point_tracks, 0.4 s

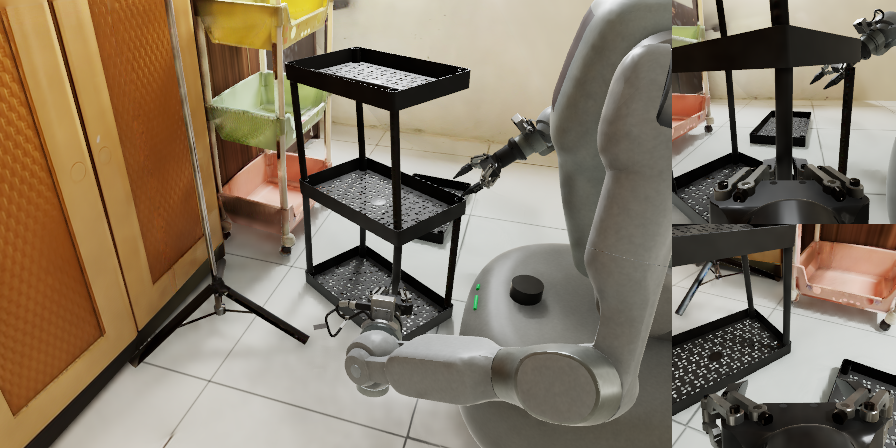R 340 -105 1518, -79 53 30, -4 -55 84, 97. L 131 128 1197, 22 -35 91, 98 10 -19, 17. Camera 952, -2 -85 -53
0: (496.9, 161.9, 1.481)
1: (463.6, 196.7, 1.469)
2: (453.9, 176.2, 1.566)
10: (388.6, 309.3, 1.088)
11: (404.3, 283.5, 1.194)
12: (387.3, 281.4, 1.201)

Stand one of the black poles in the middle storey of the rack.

10: (387.0, 311.1, 1.091)
11: (398.9, 284.1, 1.198)
12: (389.8, 283.0, 1.202)
